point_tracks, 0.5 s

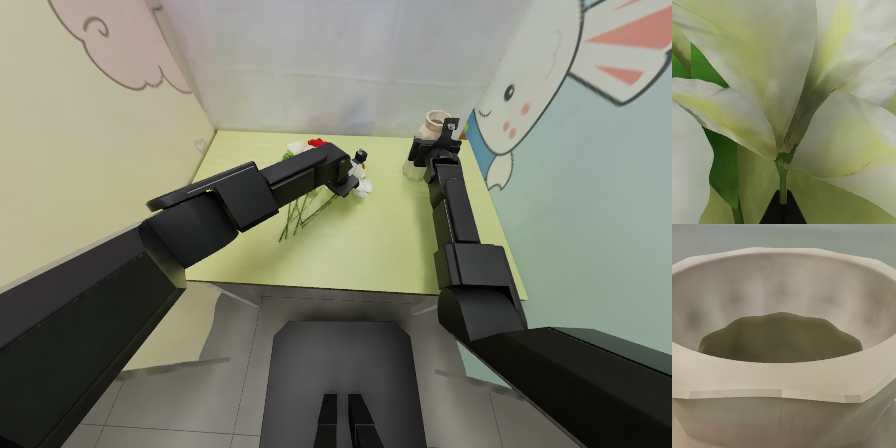R 276 -248 618, 7 -78 63, 100 6 -4, 78. L 21 -98 661, 16 34 93, 70 63 -35, 0. Base. Camera 550, 0 -49 -87
0: (438.9, 164.3, 0.543)
1: (412.5, 139.3, 0.620)
2: (446.3, 140.8, 0.616)
10: (337.0, 171.3, 0.550)
11: (345.0, 194.9, 0.658)
12: (340.6, 191.3, 0.665)
base: (0.000, 0.000, 0.000)

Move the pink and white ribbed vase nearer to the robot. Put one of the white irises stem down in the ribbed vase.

0: (441.2, 161.4, 0.533)
1: (420.8, 137.7, 0.612)
2: (440.9, 138.6, 0.609)
10: (350.7, 170.2, 0.515)
11: (358.9, 193.8, 0.623)
12: (354.1, 189.9, 0.631)
base: (0.000, 0.000, 0.001)
